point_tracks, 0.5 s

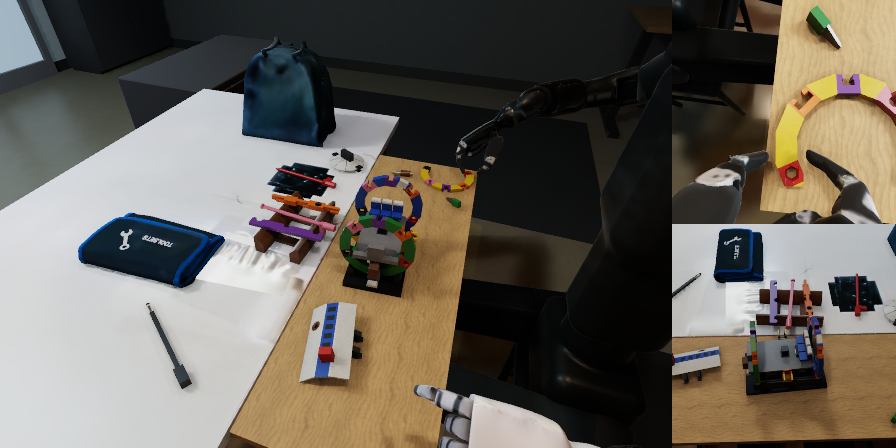R 355 -137 1026, -11 98 18, -97 -15 20, 30, tips 9 90 176, 9 141 189, -6 89 119, -24 94 123, -44 99 121. L 101 188 439, -61 -1 79, -71 -44 -55, 22, tips -13 103 175, -12 149 179, 3 103 116, 23 104 115, 41 111 118. Camera 570, 0 -77 -63
0: (480.3, 124.4, 1.004)
1: (482.0, 172.7, 1.021)
2: (462.0, 170.3, 1.031)
3: (0.009, 0.090, 0.176)
4: (0.009, 0.141, 0.189)
5: (-0.006, 0.089, 0.119)
6: (-0.024, 0.094, 0.123)
7: (-0.044, 0.099, 0.121)
10: (535.4, 440.8, 0.344)
11: (415.3, 388.4, 0.427)
12: (437.4, 396.0, 0.451)
13: (-0.013, 0.103, 0.175)
14: (-0.012, 0.149, 0.179)
15: (0.003, 0.103, 0.116)
16: (0.023, 0.104, 0.115)
17: (0.041, 0.111, 0.118)

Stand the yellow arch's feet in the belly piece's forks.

0: (478.6, 129.7, 1.008)
1: (481.8, 177.8, 1.023)
2: (459.9, 175.3, 1.033)
10: (535.4, 440.7, 0.344)
11: (413.9, 387.8, 0.426)
12: (438.6, 396.3, 0.452)
13: (-0.013, 0.104, 0.175)
